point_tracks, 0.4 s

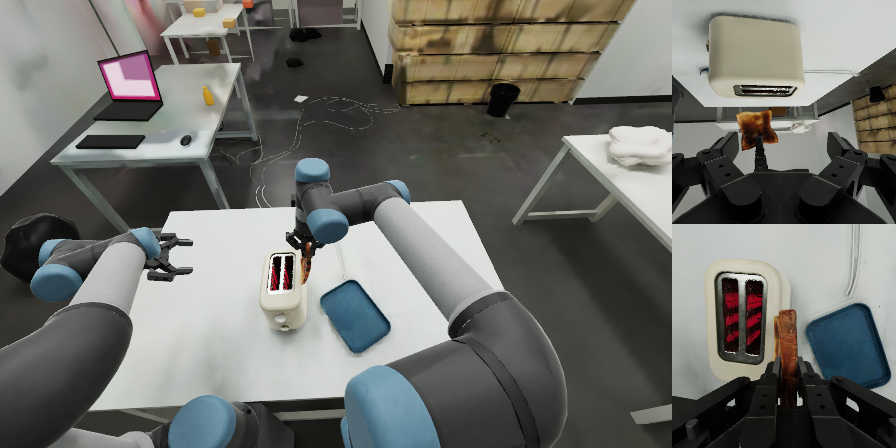R -82 81 832, -10 69 71, 98 -4 19, 14. L -417 93 812, 86 7 51, -28 -77 58, 85. Camera 973, -1 -66 -75
0: (309.7, 223.3, 0.747)
1: (302.4, 252.1, 0.829)
2: (313.9, 251.4, 0.835)
10: (139.7, 256.0, 0.751)
11: (190.6, 241.7, 0.842)
12: (190.1, 272.2, 0.782)

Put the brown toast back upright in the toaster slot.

0: (266.3, 208.2, 0.711)
1: (274.2, 238.5, 0.802)
2: (285.7, 236.6, 0.800)
10: (139.7, 256.0, 0.751)
11: (190.7, 241.7, 0.843)
12: (190.1, 272.2, 0.782)
